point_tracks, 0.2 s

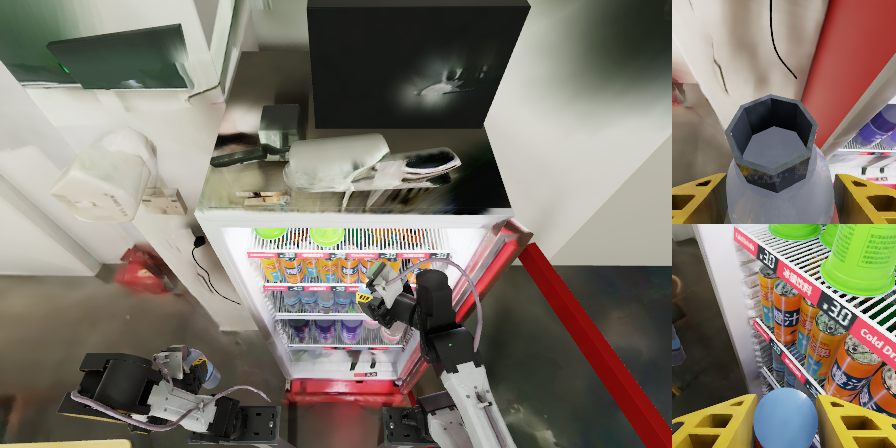R 66 147 802, -70 -22 67, 61 -68 41, 29. L -398 375 993, 6 -35 93, 100 -5 -8, 52. Camera 1448, -1 -57 -82
0: (411.8, 311.5, 0.721)
1: (359.4, 298.9, 0.792)
2: (372.2, 282.3, 0.812)
10: (169.1, 396.3, 0.881)
11: (203.2, 361.1, 0.990)
12: (178.0, 361.6, 0.996)

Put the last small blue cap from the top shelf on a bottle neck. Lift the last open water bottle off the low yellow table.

0: (409.5, 314.9, 0.727)
1: (359.1, 302.2, 0.799)
2: (363.5, 294.9, 0.808)
10: (173.7, 384.9, 0.873)
11: (204.1, 348.5, 0.976)
12: (193.1, 346.7, 0.980)
